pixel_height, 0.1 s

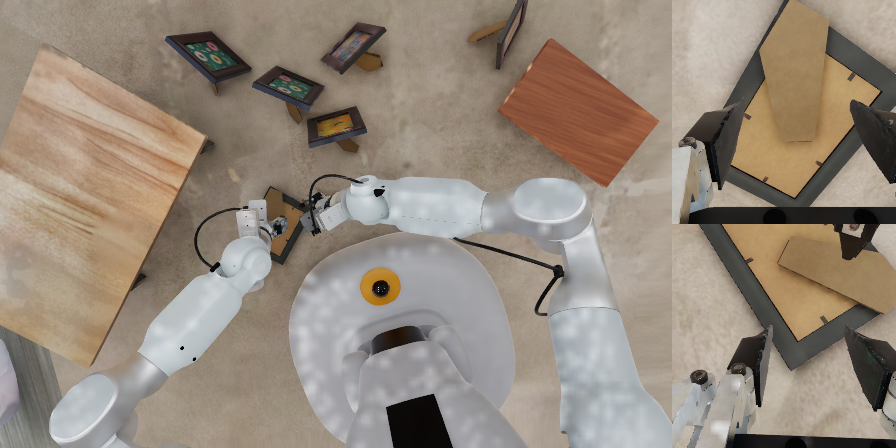R -101 1082 -209, -55 80 -26, -46 -2 89, 47. L -193 1074 -215, -1 99 11, 100 0 6, 67. Camera 1162, -1 98 -21, 100 1 0

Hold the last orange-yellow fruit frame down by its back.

R304215080500500500499 L270217087500500500501
